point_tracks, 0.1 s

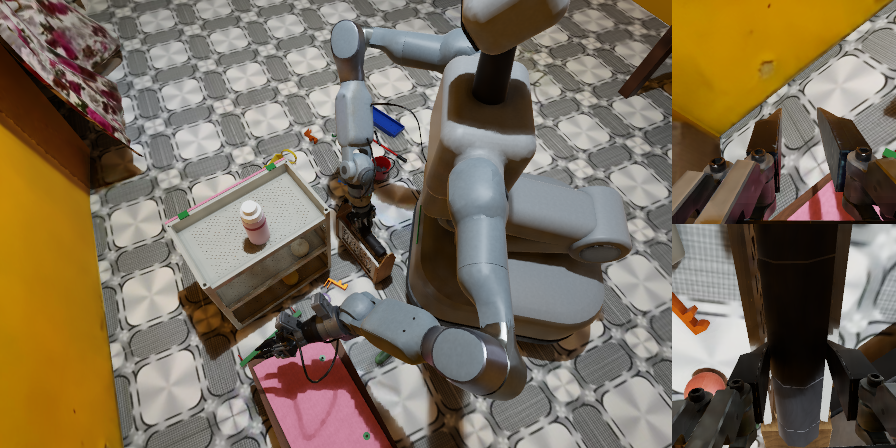R 105 28 1356, 15 67 73, 82 -49 28, 36. L -202 333 978, -88 41 23, -1 -51 86, 23. Camera 1366, 0 -50 -87
0: (361.9, 208.4, 1.268)
1: (358.8, 235.6, 1.348)
2: (371.4, 227.8, 1.364)
10: (297.8, 336.7, 0.950)
11: (259.4, 346.1, 0.996)
12: (256.7, 359.5, 0.959)

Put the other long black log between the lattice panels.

0: (361.6, 209.5, 1.272)
1: (362.7, 234.1, 1.357)
2: (367.2, 231.4, 1.362)
10: (297.8, 336.6, 0.950)
11: (259.4, 345.9, 0.997)
12: (256.6, 359.7, 0.959)
